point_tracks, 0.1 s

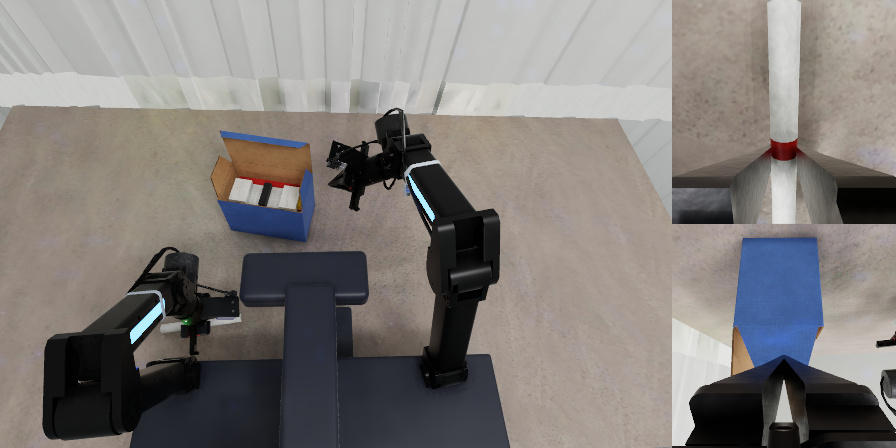R -5 -90 887, -75 19 63, -18 86 -48, 0. L -308 227 903, -2 46 89, -15 -88 46, 18. Camera 945, 1 -49 -87
0: (377.0, 169.6, 0.812)
1: (334.6, 180.8, 0.892)
2: (333.0, 187.9, 0.883)
10: (186.4, 307.9, 0.797)
11: (203.1, 314.0, 0.912)
12: (203.0, 330.3, 0.894)

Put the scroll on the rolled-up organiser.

0: (377.0, 169.6, 0.812)
1: (334.6, 180.9, 0.892)
2: (332.9, 188.0, 0.883)
10: (190.8, 297.3, 0.784)
11: (208.0, 307.0, 0.896)
12: (207.8, 315.7, 0.887)
